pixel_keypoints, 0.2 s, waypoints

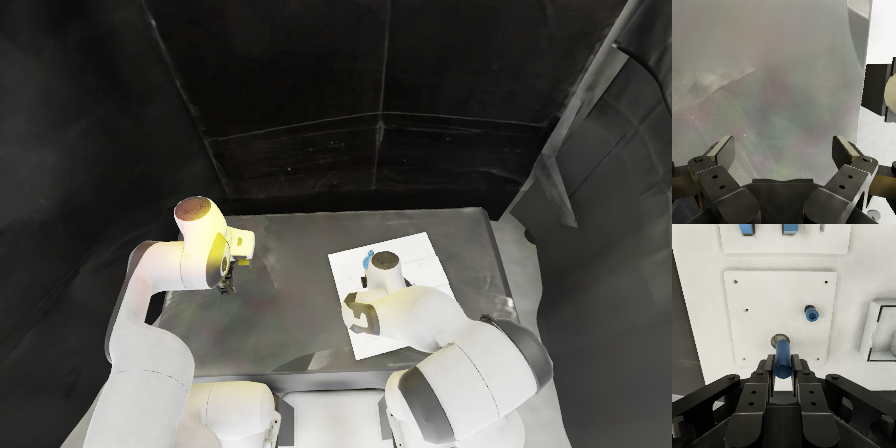R 147 307 1156, 7 66 74, 97 -23 11, 14. L -278 137 991, 0 51 86, 3 86 -51, 85. Camera 1222, -2 -52 -85

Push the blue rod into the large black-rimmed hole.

R546615501542644501548642500
